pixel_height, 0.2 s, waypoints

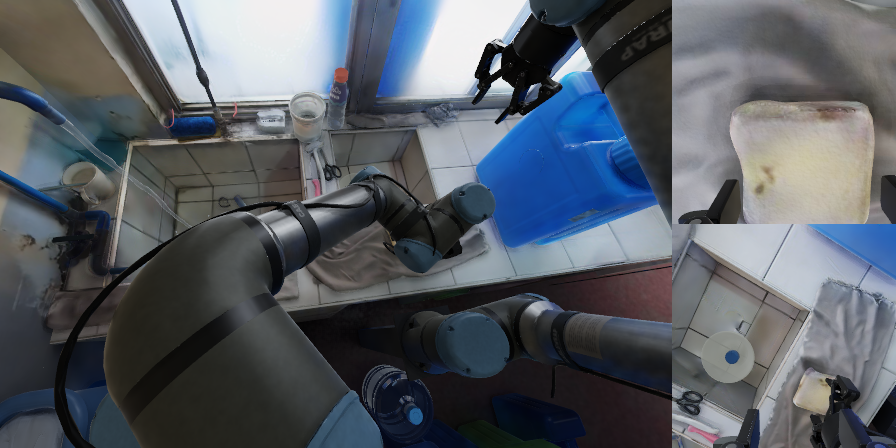R 332 366 407, 0 100 0, 61 0 -79, 55. L 272 706 268, -4 99 14, -96 0 -29, 88. Camera 1060, 8 92 38, 100 -8 0

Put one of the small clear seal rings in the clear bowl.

R489109693500500500499 L400227363499496500500
